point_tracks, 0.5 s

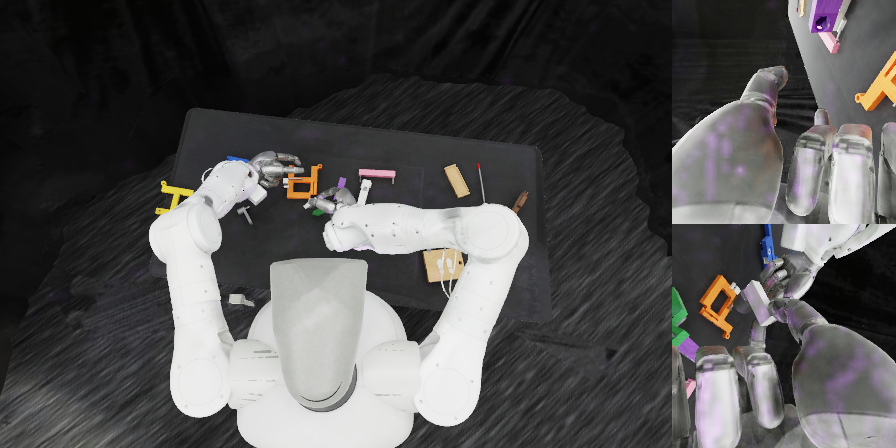R -59 -65 1139, -78 -4 62, -61 27 -75, 14, tips -41 -84 195, -41 -105 196, -24 -78 98, -3 -82 92, 18 -87 80. L -114 -168 1267, 94 16 29, -19 -43 88, 52, tips -50 63 200, -49 125 200, -25 75 101, -5 78 96, 15 80 86. Camera 1288, -1 -30 -96
0: (349.5, 200.1, 1.064)
1: (318.2, 198.7, 1.151)
2: (310.1, 201.5, 1.126)
3: (-0.041, -0.084, 0.195)
4: (-0.041, -0.105, 0.196)
5: (-0.024, -0.078, 0.098)
6: (-0.003, -0.082, 0.092)
7: (0.018, -0.087, 0.080)
10: (259.1, 160.4, 1.233)
11: (297.2, 165.0, 1.299)
12: (299.9, 172.4, 1.235)
13: (-0.050, 0.063, 0.200)
14: (-0.049, 0.125, 0.200)
15: (-0.025, 0.075, 0.101)
16: (-0.005, 0.078, 0.096)
17: (0.015, 0.080, 0.086)

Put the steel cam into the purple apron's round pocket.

0: (357.5, 203.2, 1.060)
1: (324.0, 197.2, 1.141)
2: (319.3, 197.0, 1.125)
10: (267.3, 153.5, 1.206)
11: (303.0, 165.3, 1.280)
12: (305.0, 175.1, 1.225)
13: (-0.049, 0.065, 0.199)
17: (0.015, 0.081, 0.086)
